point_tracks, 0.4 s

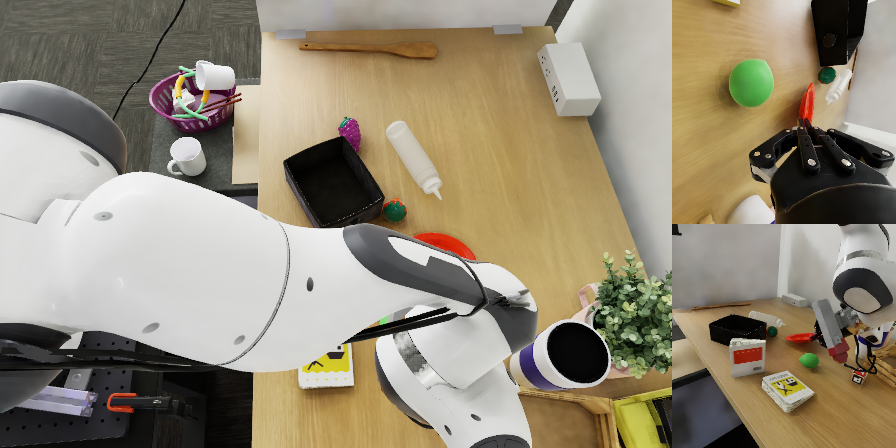R 178 112 753, 6 -34 94, 11 -93 -35, 6. Camera 777, 2 -44 -90
0: (454.0, 330.1, 0.640)
1: (439.3, 296.8, 0.757)
2: (442.2, 283.1, 0.748)

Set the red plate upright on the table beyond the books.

0: (453.3, 335.5, 0.666)
1: (438.8, 302.6, 0.783)
2: (440.6, 292.5, 0.776)
